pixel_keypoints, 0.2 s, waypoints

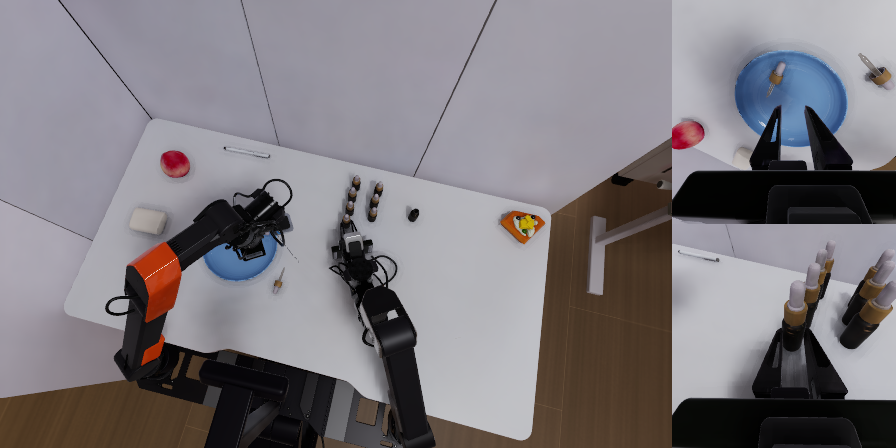R 29 2 1043, -18 -86 48, 98 -18 5, 22. L -200 35 958, -3 11 99, 30 95 -10, 26. Camera 1021, 0 -31 -95

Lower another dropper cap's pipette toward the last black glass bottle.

R520562500507502501514500500 L411515499422531500418509499
